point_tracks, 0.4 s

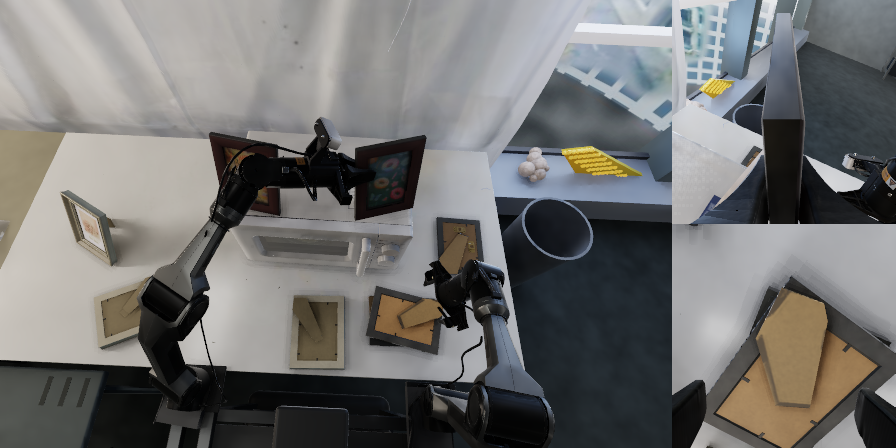R 251 193 876, -15 40 90, 30 89 -35, 87. L 61 -103 696, 94 -5 34, 27 72 -64, 13. Camera 992, 2 -43 -90
0: (459.0, 289.9, 0.768)
1: (428.3, 280.9, 0.895)
2: (445.4, 322.3, 0.858)
10: (308.5, 171.9, 0.655)
11: (369.7, 177.3, 0.686)
12: (364.2, 167.0, 0.707)

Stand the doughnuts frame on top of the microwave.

0: (459.0, 289.9, 0.768)
1: (428.2, 280.7, 0.895)
2: (445.4, 322.4, 0.858)
10: (309.0, 173.0, 0.650)
11: (369.9, 178.1, 0.682)
12: (366.8, 171.8, 0.696)
